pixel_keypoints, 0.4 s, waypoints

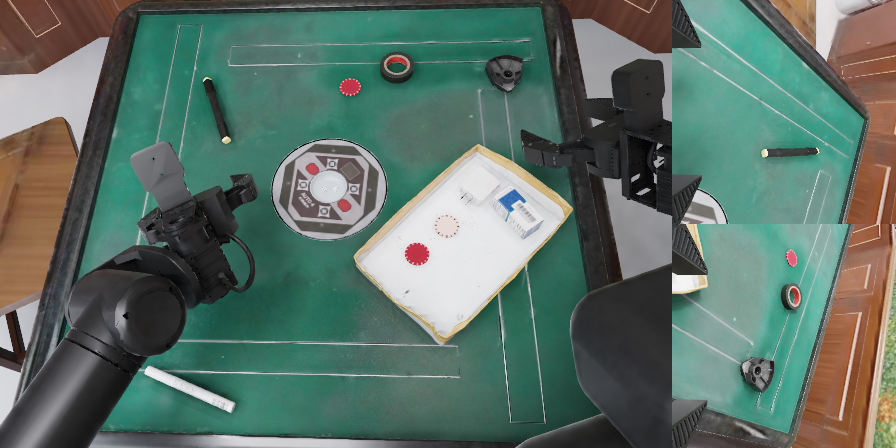R 322 -158 865, -33 -38 86, 89 -43 15, 108. L -205 -40 843, -25 -24 94, 90 -41 13, 108. Camera 848, -6 -43 -90

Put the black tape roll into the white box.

L325479477360423480284484474
